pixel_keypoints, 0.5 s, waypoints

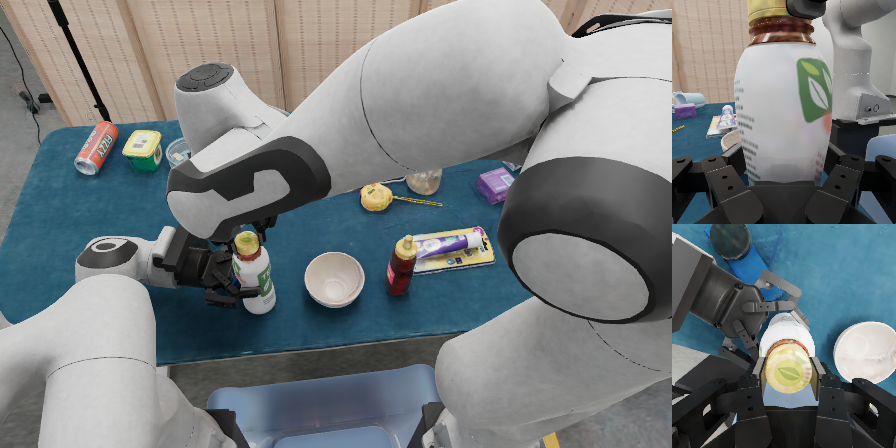R -153 29 813, 0 61 79, 91 -33 25, 37. L -142 99 901, 99 11 -8, -14 78 -60, 56. Camera 871, 0 -62 -79

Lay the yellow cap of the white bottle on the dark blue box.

R397454500408531500412517498 L365567502423592516427567490
